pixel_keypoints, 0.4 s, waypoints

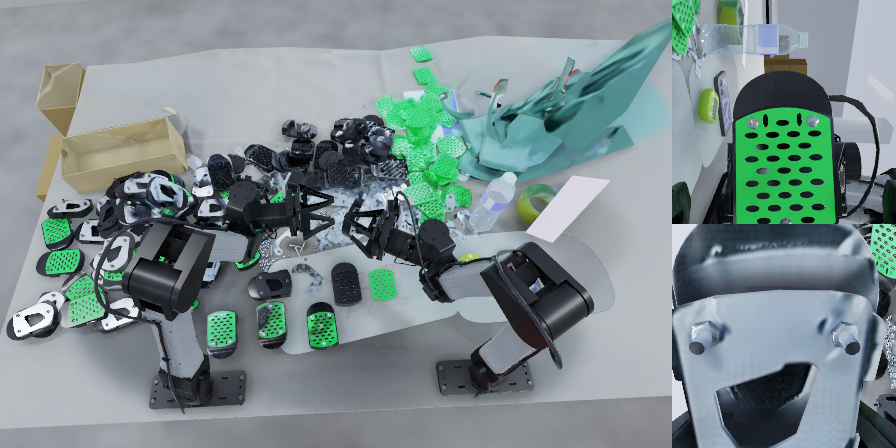R 33 2 860, -90 -36 23, 2 49 87, 65. L -18 -29 876, 100 -8 5, 0 -49 -87, 90. Camera 924, -1 -47 -88

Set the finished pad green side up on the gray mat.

R567532500515489507515513493 L467483506522456500520498505
